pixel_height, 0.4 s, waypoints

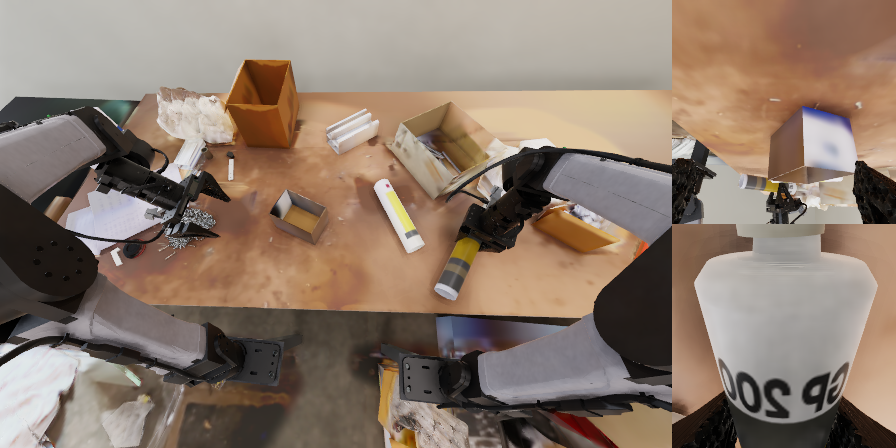R 314 512 188, -8 99 -10, 82 1 -57, 46. L -280 436 228, 55 83 -5, 6 1 100, 93. Camera 551, -2 90 43, 100 3 0

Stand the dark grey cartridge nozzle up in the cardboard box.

R457226113535484495454 L219216116500500500501
